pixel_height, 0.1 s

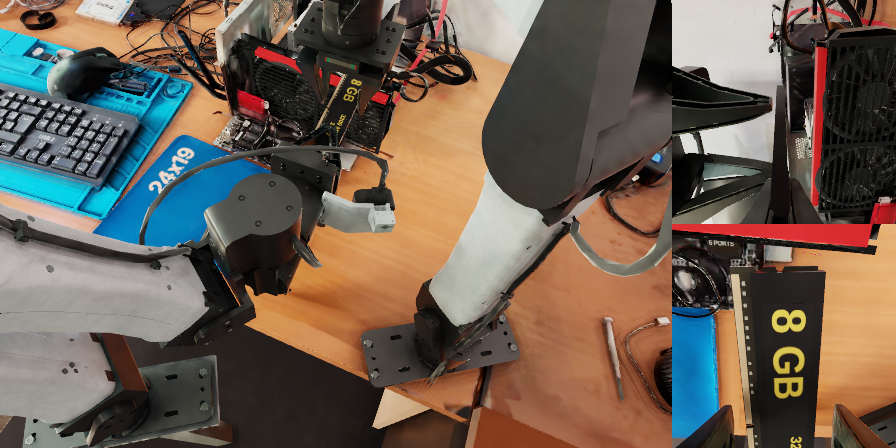R 35 363 378, 1 100 -1, 94 -1 -33, 47. L 18 379 328, 33 3 94, -4 100 -2, 7. Camera 564, 6 87 49, 100 -7 0

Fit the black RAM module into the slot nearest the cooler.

R343096201500500500501 L327135189501500499493
